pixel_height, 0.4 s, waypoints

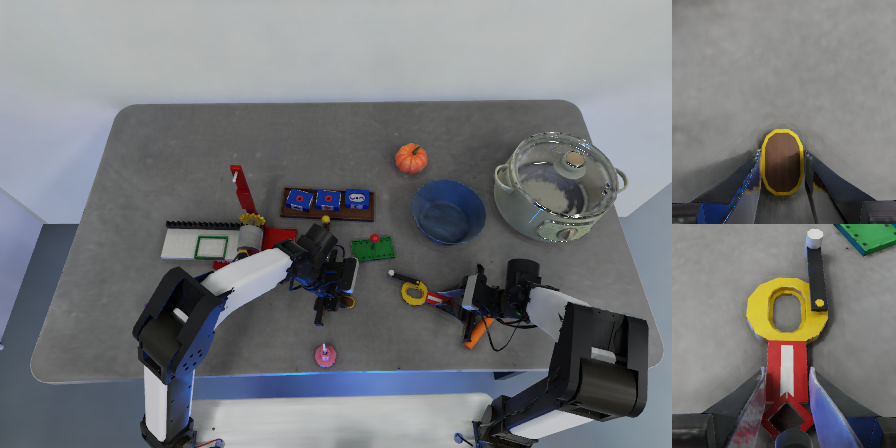R 240 898 283, -71 66 26, 34 -1 94, 25. L 19 897 283, 50 86 -11, -21 0 -98, 26. Camera 914, 0 88 47, 100 0 0

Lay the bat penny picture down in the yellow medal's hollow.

R442301013499500499475 L351298043501502499474
